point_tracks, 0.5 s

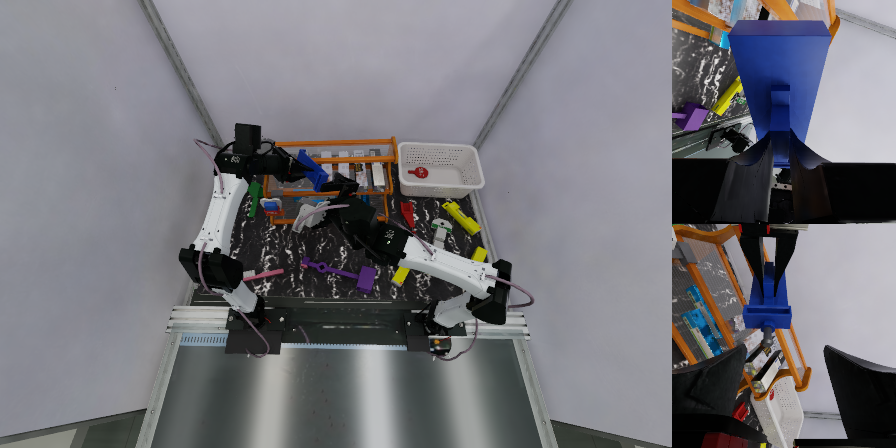R -10 -95 719, -52 -67 54, 29 -73 -62, 84. L -83 -159 794, 73 -13 67, 35 -77 -53, 14. Camera 975, -1 -49 -87
0: (356.9, 217.8, 0.654)
1: (327.1, 203.7, 0.751)
2: (337.9, 172.7, 0.686)
10: (272.8, 171.1, 0.713)
11: (310.0, 166.2, 0.785)
12: (306.6, 176.1, 0.803)

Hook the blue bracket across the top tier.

0: (356.1, 217.3, 0.649)
1: (325.7, 202.8, 0.745)
2: (336.9, 171.6, 0.680)
10: (273.0, 168.4, 0.697)
11: (312.1, 164.0, 0.763)
12: (310.3, 169.9, 0.775)
